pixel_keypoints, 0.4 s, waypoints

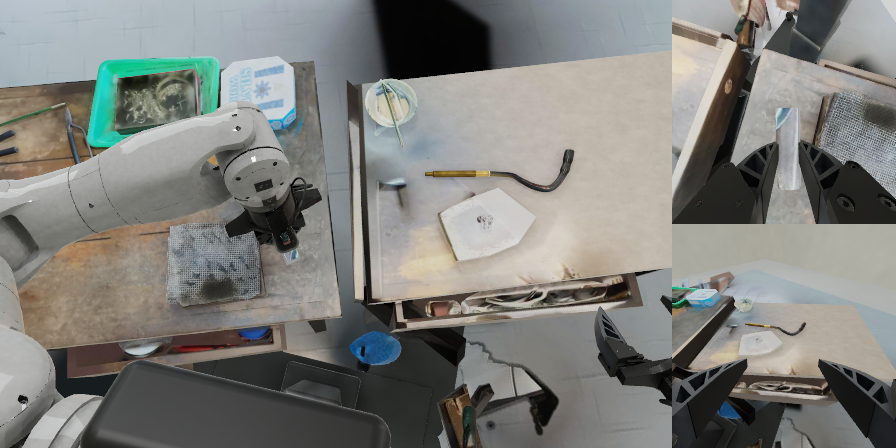R 402 123 662, -14 -62 77, 99 -16 5, 89. L -89 21 827, 7 43 90, -91 39 -11, 25. Camera 874, 0 -27 -96

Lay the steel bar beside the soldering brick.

L479481547478529544489526538
